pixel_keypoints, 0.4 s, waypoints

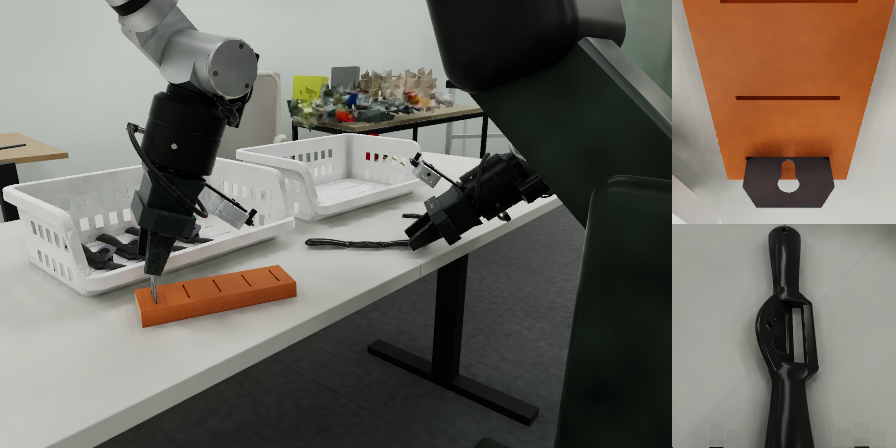R 135 24 894, -81 54 21, 5 -30 95, 45. L -231 36 647, -30 94 14, 44 27 -85, 57. Camera 307, 0 -95 -30

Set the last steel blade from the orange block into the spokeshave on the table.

R639463500580532497577511503 L344450516324603513314569517
